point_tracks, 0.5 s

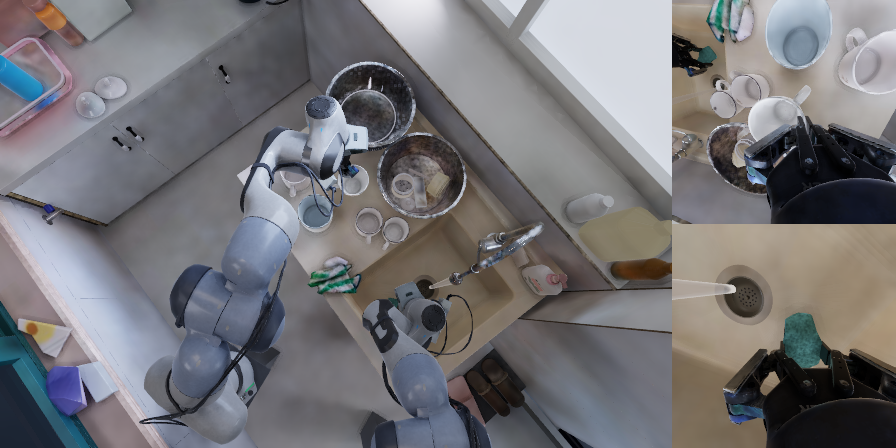R 210 280 1479, -12 11 99, -40 90 -15, 56. L 20 -152 1291, 15 30 94, -69 -65 32, 7. Camera 1562, -1 -17 -99
0: (409.0, 310.9, 1.361)
1: (403.1, 297.4, 1.485)
2: (394.6, 318.5, 1.473)
10: (336.9, 153.0, 1.178)
11: (339.8, 168.8, 1.295)
12: (346.3, 174.6, 1.286)

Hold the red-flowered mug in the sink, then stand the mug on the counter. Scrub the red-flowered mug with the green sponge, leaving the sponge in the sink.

0: (409.0, 312.6, 1.348)
1: (400.7, 304.7, 1.469)
2: (396.7, 314.8, 1.464)
10: (335.9, 153.7, 1.173)
11: (339.4, 170.3, 1.290)
12: (344.2, 174.6, 1.283)
